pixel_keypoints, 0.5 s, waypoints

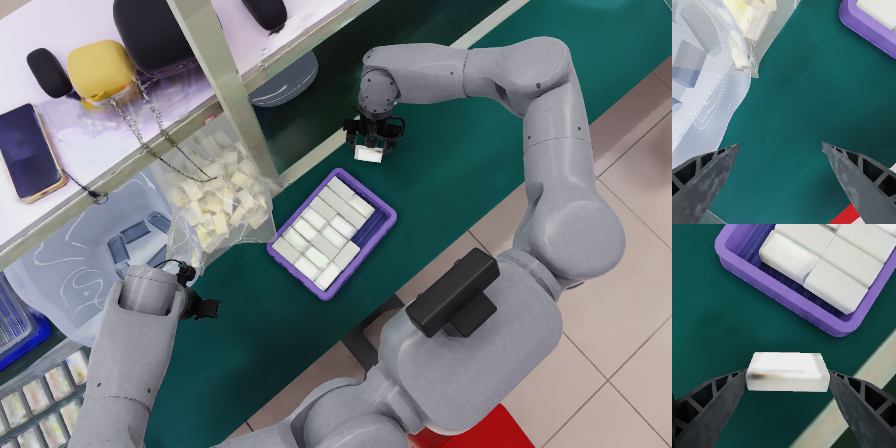R 85 -189 1101, -5 49 87, -99 -14 2, 68. L -308 185 939, 0 24 97, 98 18 -4, 82. Camera 1089, 0 -23 -97

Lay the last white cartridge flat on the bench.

R556331531552401501526383506 L342620500385631500338618500
